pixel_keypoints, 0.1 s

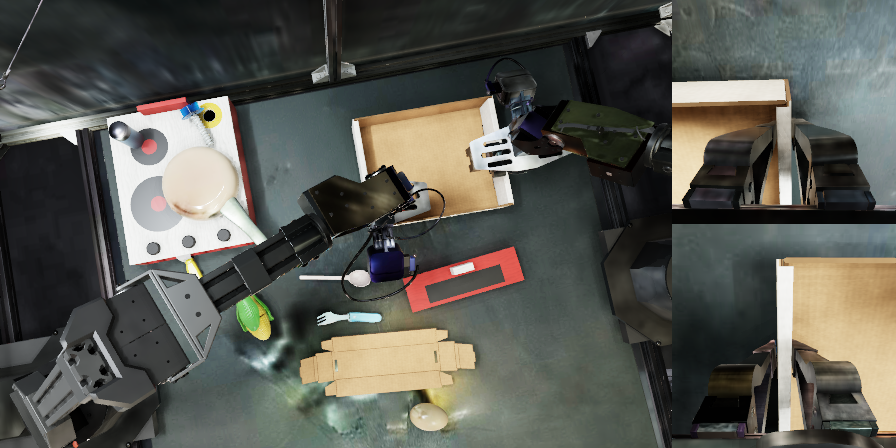R 268 -96 756, -1 8 100, -99 17 -2, 8. L 55 -27 753, -1 8 100, -99 15 -2, 8. Camera 767, 0 -7 -100

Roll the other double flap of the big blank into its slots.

R678401500655423500643426500 L529473497518487498529485498
